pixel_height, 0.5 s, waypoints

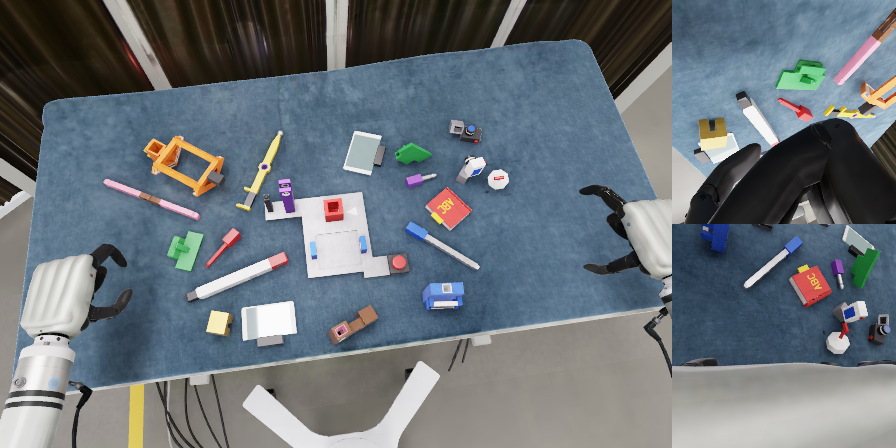R 391 626 228, -60 75 26, -11 -41 91, 105, tips -25 69 133, -32 161 134, -30 86 77, -42 86 60, -61 81 54. L -319 637 156, 53 76 37, -17 -34 93, 34, tips 11 92 115, 33 120 142, 31 83 84, 45 84 67, 61 81 58. Camera 760, 0 93 36, 100 0 0

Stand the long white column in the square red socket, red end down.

L210284036460471500498
